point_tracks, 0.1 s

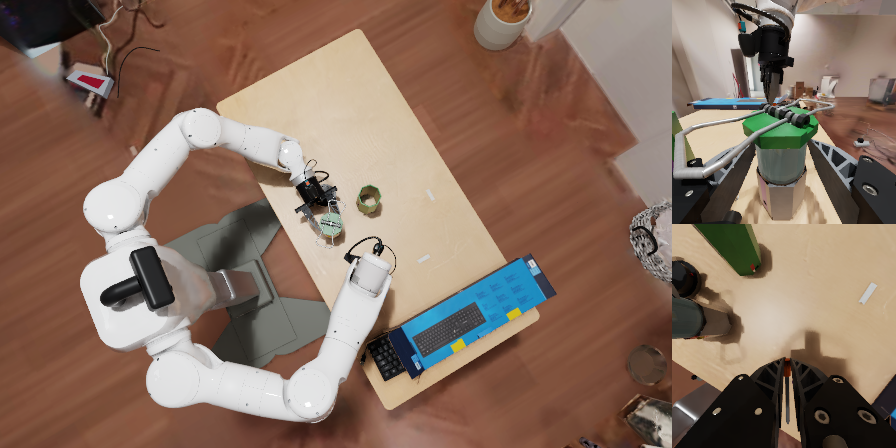R 93 130 1296, 4 -1 100, 89 45 -3, 8. L -17 2 1323, 50 86 5, -86 51 -7, 59. Camera 1407, 0 -14 -99
0: (367.2, 270.8, 1.176)
1: (361.9, 264.0, 1.297)
2: (370.1, 268.1, 1.296)
10: (311.2, 191.7, 1.318)
11: (319.8, 230.9, 1.321)
12: (341.2, 218.3, 1.326)

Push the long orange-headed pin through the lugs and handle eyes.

0: (366.8, 265.5, 1.172)
1: (364.1, 260.1, 1.292)
2: (369.4, 263.9, 1.291)
10: (311.3, 191.7, 1.318)
11: (321.7, 229.8, 1.321)
12: (339.3, 219.4, 1.326)
